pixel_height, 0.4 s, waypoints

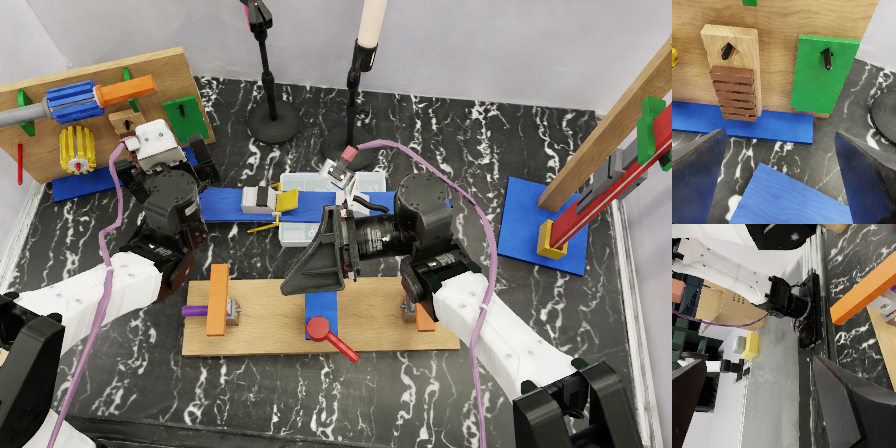R -49 641 216, -99 4 -13, -3 89 46, 80. L -266 730 451, -36 14 92, 93 -4 37, 81. Camera 893, 1 91 41, 100 -1 0

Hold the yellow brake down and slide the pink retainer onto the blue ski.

R292276252500500500501 L150219130475481492501
